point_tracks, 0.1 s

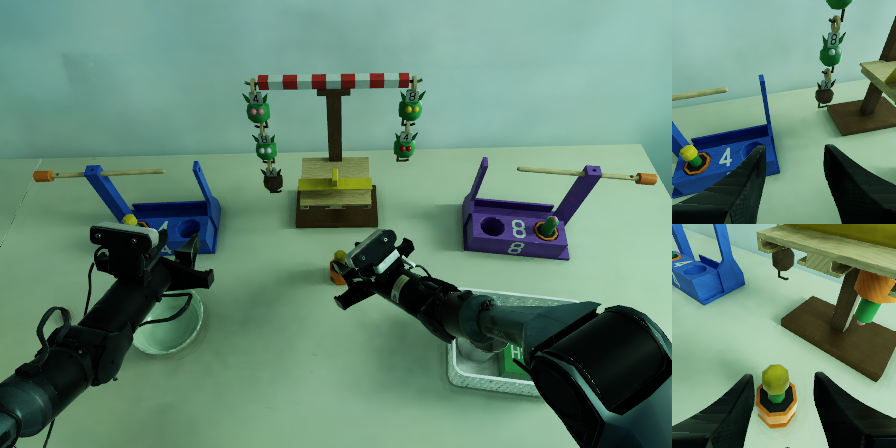R 25 59 779, -58 -29 76, 74 -57 35, 47. L -239 26 667, 17 -53 83, 98 15 -10, 46. Camera 766, -2 -56 -83
0: (397.1, 284.3, 0.688)
1: (336.5, 269.1, 0.767)
2: (364.0, 246.6, 0.791)
10: (134.3, 293.9, 0.568)
11: (198.4, 244.5, 0.664)
12: (157.0, 237.9, 0.671)

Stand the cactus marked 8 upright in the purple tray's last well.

0: (391.3, 283.8, 0.697)
1: (331.6, 269.4, 0.776)
2: (358.6, 247.2, 0.800)
10: (123.5, 295.3, 0.560)
11: (187.2, 243.5, 0.657)
12: (144.6, 238.5, 0.663)
